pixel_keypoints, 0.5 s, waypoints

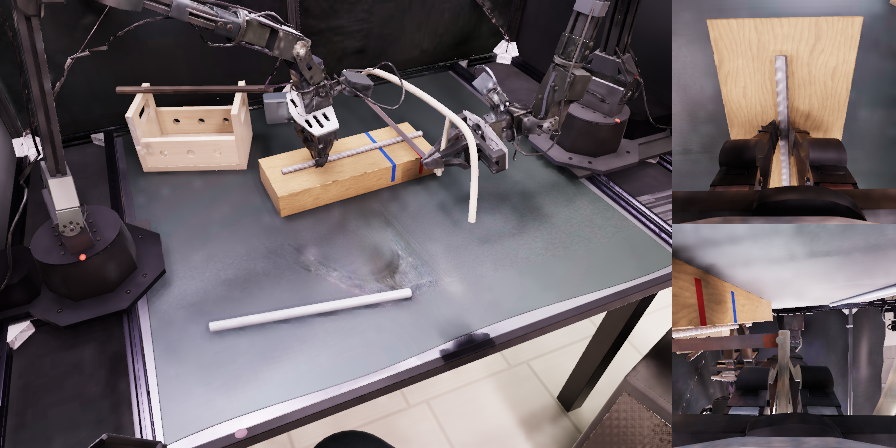R 159 -109 856, -94 33 -7, 27 60 -75, 1. L -32 -120 912, 14 69 71, -38 -63 68, 9. Camera 596, -1 -73 -68

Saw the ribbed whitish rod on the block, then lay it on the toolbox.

R636343549573370549576376553 L472320505482400501486407508
